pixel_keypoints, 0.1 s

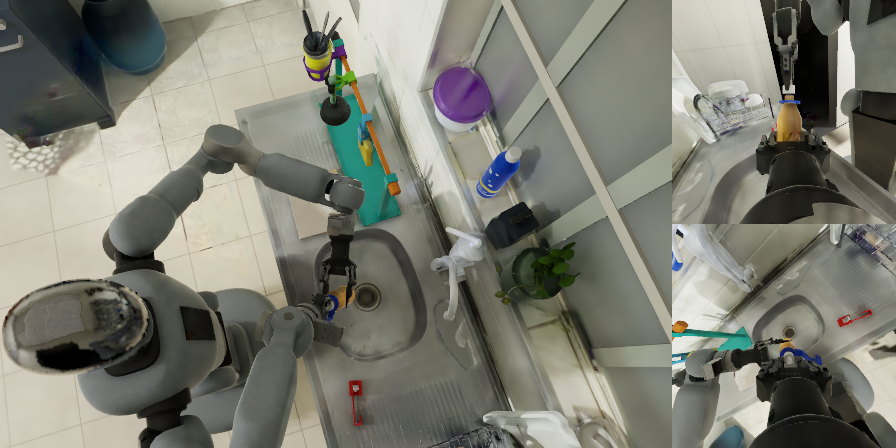R -19 206 1172, 24 1 97, -25 97 5, 25. L 1 216 1275, -7 100 2, -97 -8 23, 53. Camera 1444, 0 -29 -96

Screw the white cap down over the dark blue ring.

R479634506494616506491628505 L504553500495617496507620504
